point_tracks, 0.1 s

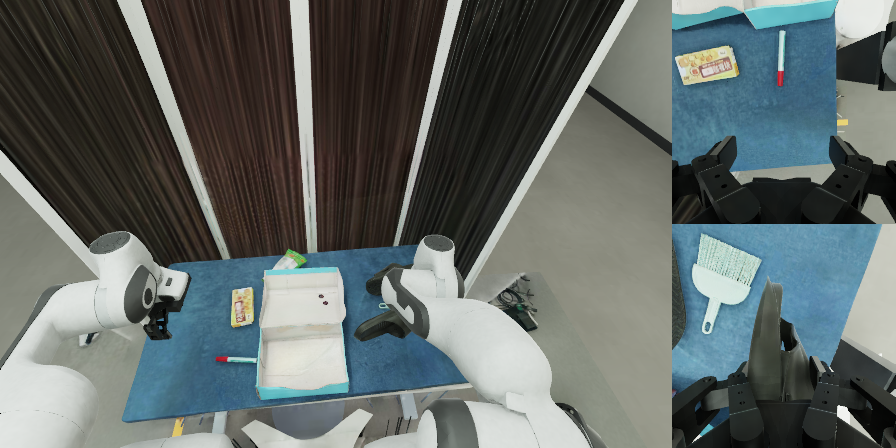R 242 278 980, 0 72 70, 38 65 -66, 48. L -434 255 846, -1 67 74, 1 74 -67, 85. Camera 1127, 1 -68 -73
0: (421.7, 291.9, 0.897)
1: (408.5, 304.9, 1.003)
2: (420.4, 323.3, 0.958)
10: (155.0, 296.9, 0.758)
11: (166.6, 338.9, 0.811)
12: (179.8, 301.8, 0.881)

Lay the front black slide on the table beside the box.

0: (428.7, 292.4, 0.922)
1: (419.5, 309.6, 1.016)
2: (424.8, 317.2, 0.997)
10: (155.0, 296.9, 0.758)
11: (166.6, 338.9, 0.811)
12: (179.8, 301.8, 0.882)
